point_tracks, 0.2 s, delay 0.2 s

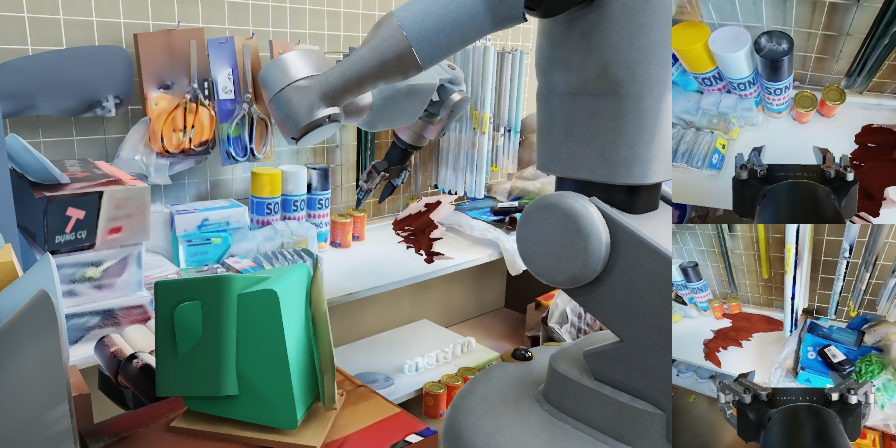R 500 -120 1331, -66 46 59, 58 -19 79, 104. L 71 -45 1235, -39 68 62, 73 -18 66, 69. Camera 394, 0 -97 -24
0: (602.0, 143.2, 1.260)
1: (545.5, 175.2, 1.282)
2: (560.8, 168.7, 1.380)
10: (394.6, 161.0, 1.161)
11: (383.3, 199.9, 1.265)
12: (354.5, 206.5, 1.206)

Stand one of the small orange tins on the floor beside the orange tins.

10: (398.3, 161.7, 1.216)
11: (383.0, 198.6, 1.319)
12: (358.2, 204.8, 1.256)
